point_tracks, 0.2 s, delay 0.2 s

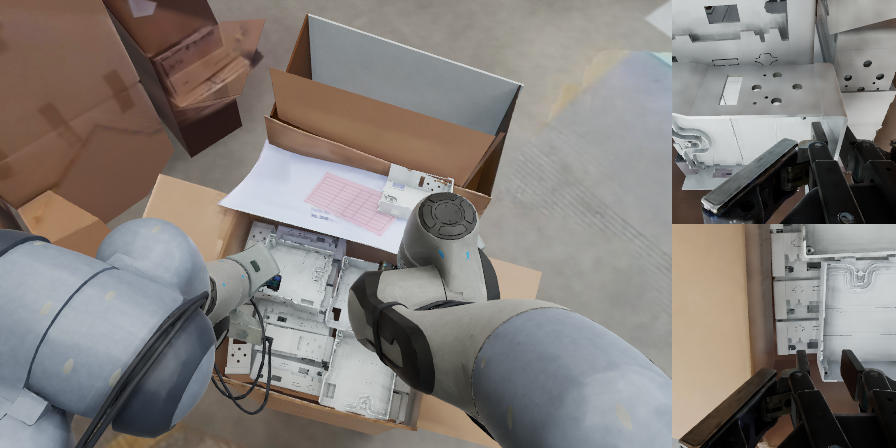R 138 124 892, 2 40 92, -97 -23 11, 31. L -163 101 1030, 12 -1 99, -97 -23 11, 15. Camera 1148, 0 -42 -91
0: (420.7, 271.5, 0.782)
1: (425.0, 294.9, 0.889)
2: (397.7, 288.2, 0.895)
10: (241.7, 278.4, 0.910)
11: (251.3, 269.8, 1.032)
12: (267.2, 273.8, 1.028)

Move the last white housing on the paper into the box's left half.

0: (438.3, 225.3, 0.758)
1: (438.5, 262.3, 0.859)
2: (410.7, 255.1, 0.865)
10: (240.5, 279.2, 0.906)
11: (248.1, 270.4, 1.028)
12: (268.4, 275.6, 1.023)
